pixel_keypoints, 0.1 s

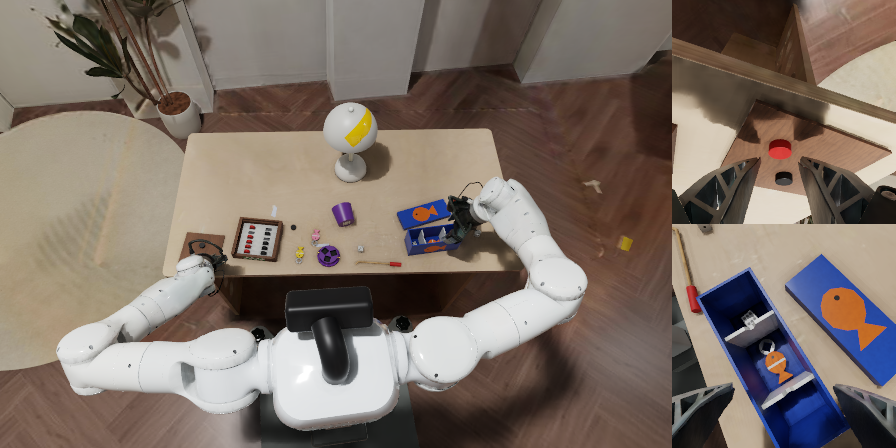R 349 17 1289, -34 34 88, 39 -79 46, 79. L -420 115 1320, -21 -9 97, -93 34 -17, 28. Camera 1251, 0 -47 -88

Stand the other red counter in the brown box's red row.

R636485505611526504614490502 L367564500366556501377550499
